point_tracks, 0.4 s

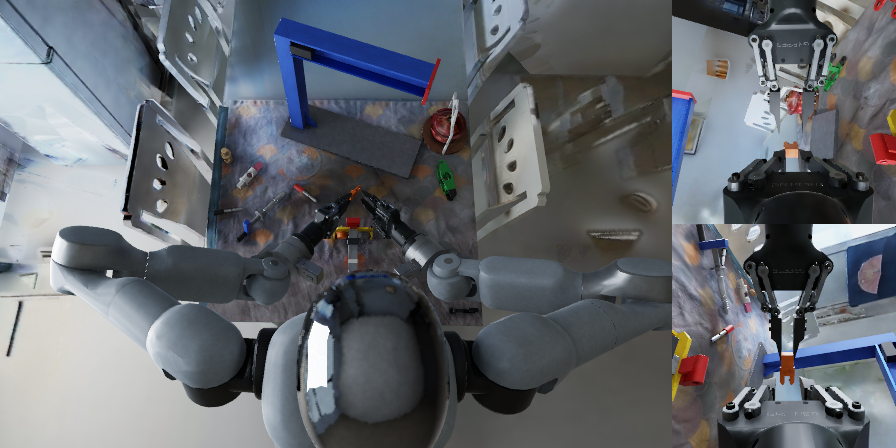R 70 -65 1106, -60 -63 50, 0 -62 -79, 28. L 33 -64 1105, 61 -62 48, 0 61 79, 15. Camera 1217, -1 -31 -95
0: (396.3, 228.7, 1.046)
1: (363.6, 204.3, 1.125)
2: (364.6, 191.4, 1.087)
10: (318.7, 228.6, 1.047)
11: (349.2, 202.8, 1.118)
12: (349.5, 193.5, 1.091)

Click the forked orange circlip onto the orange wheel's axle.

0: (399.9, 232.6, 1.040)
1: (366.8, 207.9, 1.119)
2: (367.9, 194.8, 1.080)
10: (318.7, 228.5, 1.046)
11: (349.3, 200.8, 1.112)
12: (349.5, 195.4, 1.097)
